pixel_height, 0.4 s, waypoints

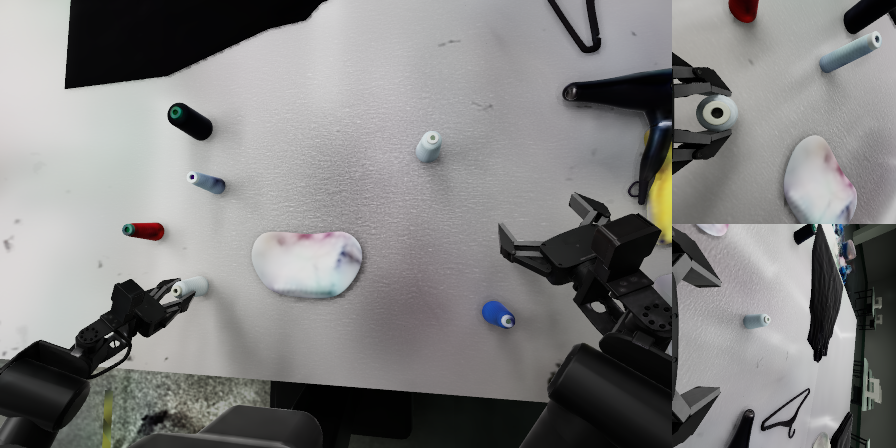R 220 560 62, -32 57 76, 92 1 39, 107. L -486 721 -103, 30 87 40, 80 0 -60, 41. Camera 792, -16 98 7, 99 16 0

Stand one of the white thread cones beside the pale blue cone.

L180291079500500500459
